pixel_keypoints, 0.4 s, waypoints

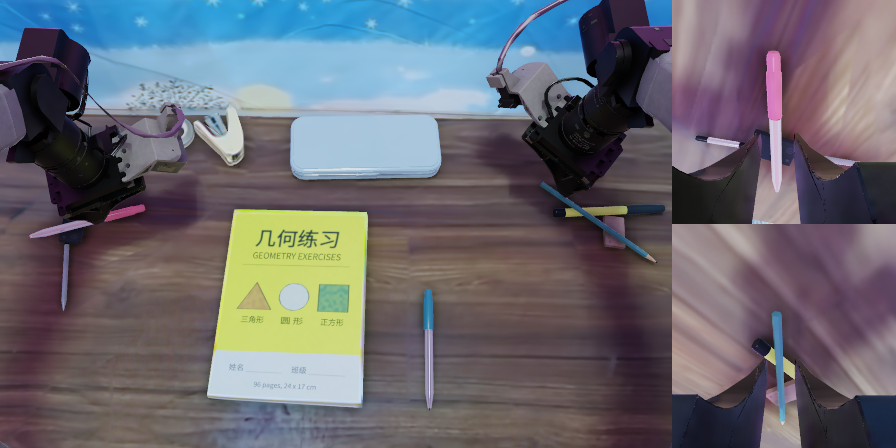R 299 -55 771, -13 29 95, 66 -69 30, 20. L -303 -21 759, 15 33 93, 34 86 -37, 24. Camera 725, 0 -42 -91

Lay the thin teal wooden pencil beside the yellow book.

R774383518715456515730428514 L207416500268499499261451501
